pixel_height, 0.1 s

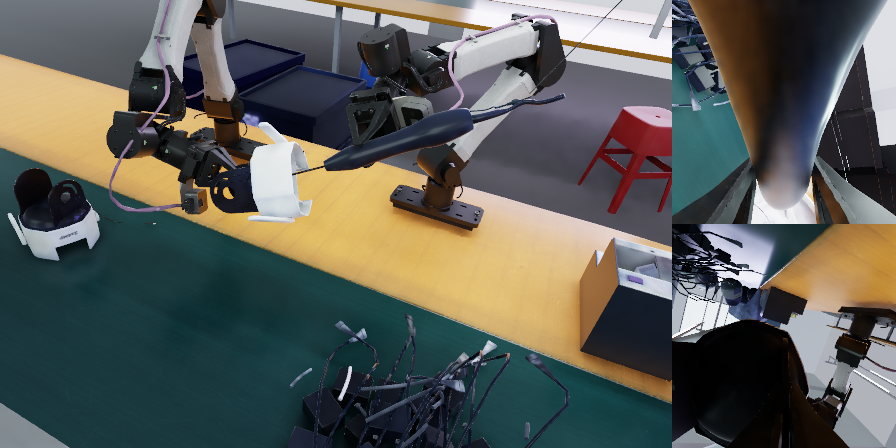R -137 422 699, 92 29 -25, 16 32 93, 3. L 64 316 635, -28 25 -93, -40 -91 -12, 35. Camera 580, 4 58 81, 100 -7 0

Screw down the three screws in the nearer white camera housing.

R241182156501501501497 L364151264500500500465
